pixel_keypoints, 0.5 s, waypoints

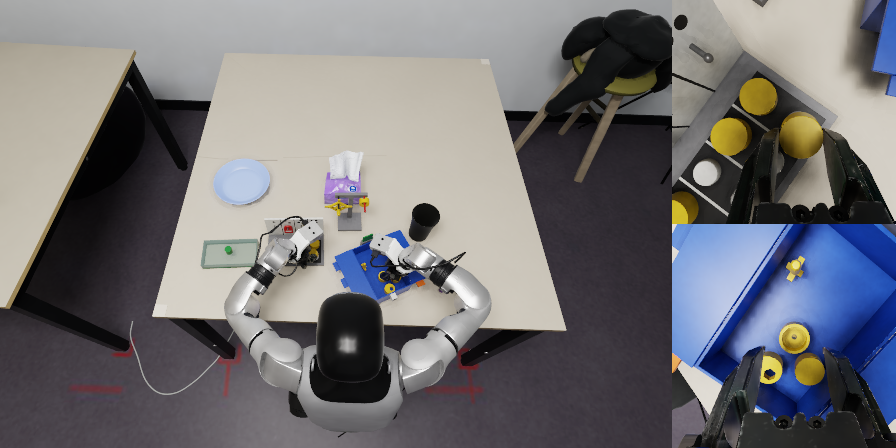R 144 132 1082, -31 31 90, 49 -75 43, 44. L -72 88 1128, 43 13 89, 59 70 -39, 29. Camera 1077, 1 -48 -87

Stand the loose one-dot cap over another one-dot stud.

R566563536543588534552565530 L454544514478551518474544507
